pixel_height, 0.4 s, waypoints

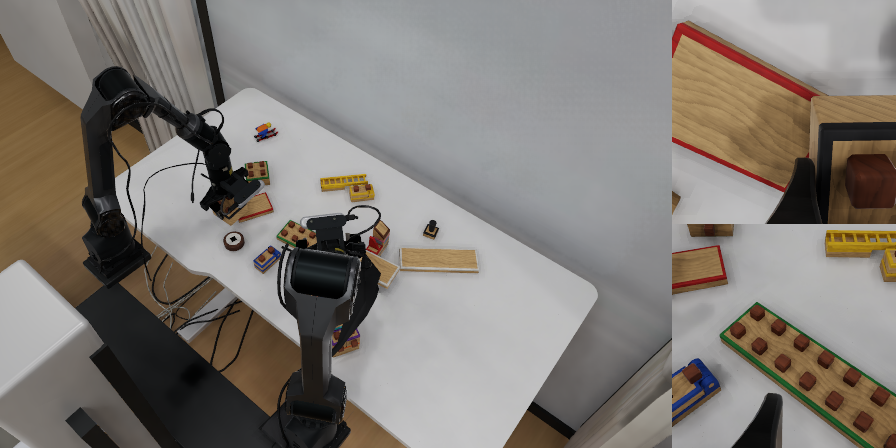R -19 1004 730, -12 59 80, 99 0 15, 85. L -266 1111 913, 1 100 2, -62 2 -78, 63. Camera 1182, 0 79 61, 100 0 0

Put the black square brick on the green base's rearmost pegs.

R327241179500500500501 L286211089498486501459
